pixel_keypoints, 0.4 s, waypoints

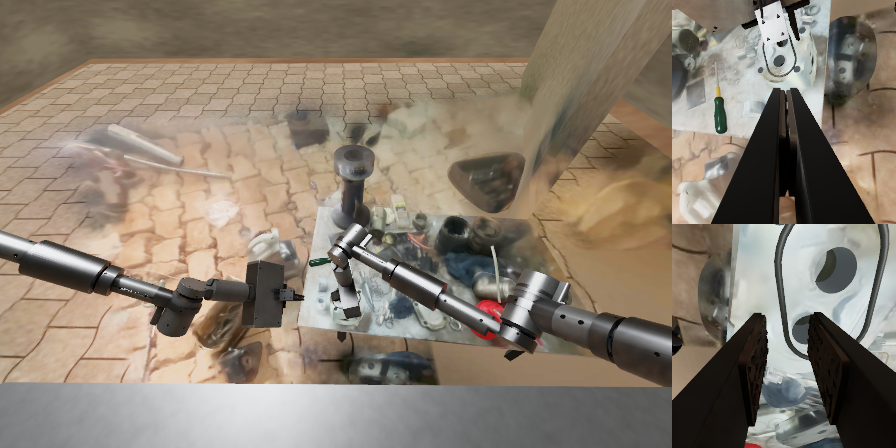R 52 250 869, 16 59 79, -16 -78 61, 22. L -104 202 745, 56 28 78, 2 94 -35, 0. Base. Camera 920, 0 -67 -74

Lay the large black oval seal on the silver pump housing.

R522577374528614387525594390 L429605501
